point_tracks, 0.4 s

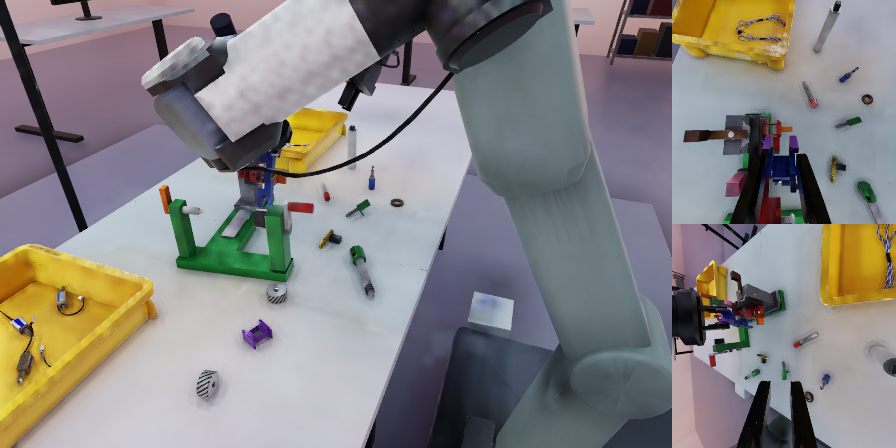R 21 -274 1036, -44 90 8, 32 7 95, 17. L -140 -151 925, 13 45 88, 97 10 -20, 28. Camera 538, -1 -84 -54
0: (368.2, 57.9, 1.027)
1: (342.8, 103.1, 1.018)
2: (347.5, 108.3, 1.053)
10: (250.8, 112.2, 0.819)
11: (279.3, 151.7, 0.920)
12: (257.4, 150.1, 0.930)

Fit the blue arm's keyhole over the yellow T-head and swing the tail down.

0: (368.2, 57.9, 1.027)
1: (342.8, 103.1, 1.019)
2: (347.5, 108.2, 1.053)
10: (248.6, 112.1, 0.820)
11: (270.8, 151.2, 0.924)
12: (261.7, 150.5, 0.928)
